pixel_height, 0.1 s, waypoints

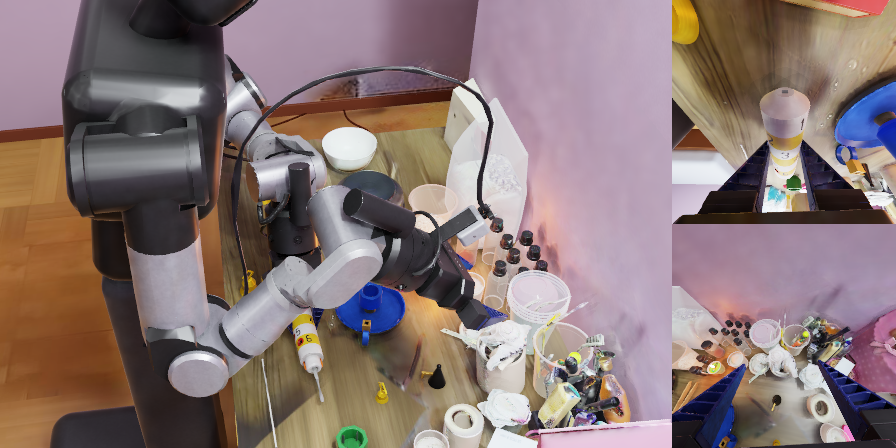R 218 869 812, 77 57 30, 35 2 -94, 103. L -58 1087 929, 6 96 -29, 97 1 23, 40. Camera 1110, 0 67 74, 100 0 0

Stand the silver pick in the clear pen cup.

R480290245503495498500 L306316051498501499460
